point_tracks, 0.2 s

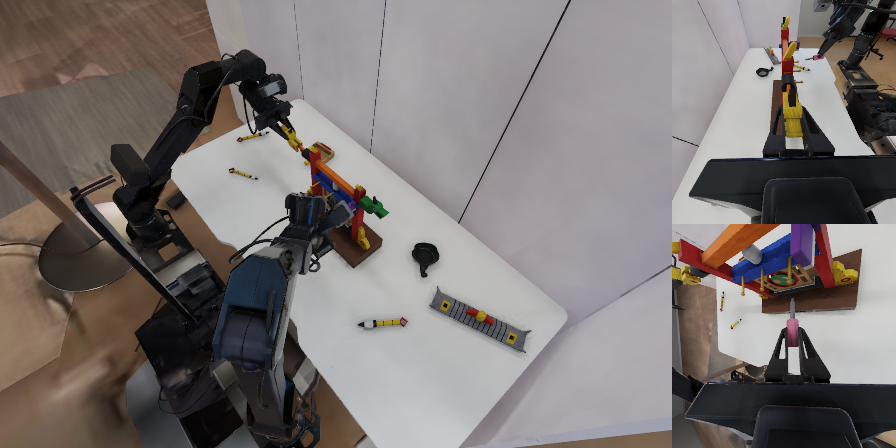R -41 8 860, 16 -19 97, 59 81 6, 15. L -128 -245 977, 63 75 -19, -75 54 -37, 21. Camera 900, 0 -57 -82
0: (307.3, 238.7, 0.743)
1: (314.7, 221.3, 0.859)
2: (323.3, 233.1, 0.861)
10: (263.1, 104.2, 1.000)
11: (283.0, 137.7, 0.969)
12: (295.2, 130.9, 0.984)

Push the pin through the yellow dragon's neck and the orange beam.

0: (292.3, 229.6, 0.750)
1: (303.5, 213.8, 0.864)
2: (308.3, 220.5, 0.866)
10: (263.1, 104.3, 1.000)
11: (286.3, 136.0, 0.973)
12: (292.1, 132.7, 0.980)
